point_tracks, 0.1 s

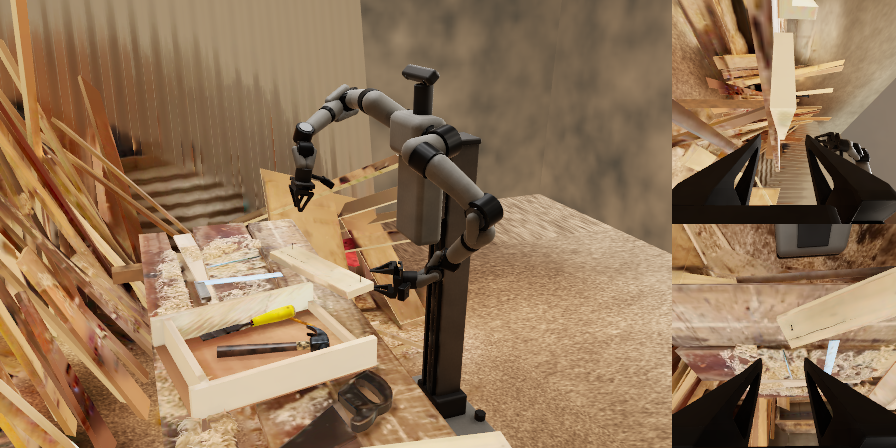R -126 -60 2156, -15 94 29, 30 32 -90, 49. L 115 171 1977, -100 -2 4, 0 -94 -34, 55. Camera 852, 0 -94 -34
0: (303.8, 171.9, 2.121)
1: (296.4, 203.2, 2.187)
2: (301.4, 209.3, 2.125)
10: (411.9, 280.1, 1.971)
11: (373.4, 268.1, 1.964)
12: (372.8, 290.0, 1.990)

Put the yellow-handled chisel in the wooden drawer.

0: (305.1, 176.7, 2.057)
1: (295.2, 209.2, 2.117)
2: (301.3, 215.1, 2.054)
10: (411.9, 280.0, 1.971)
11: (373.4, 267.9, 1.964)
12: (372.8, 290.2, 1.990)
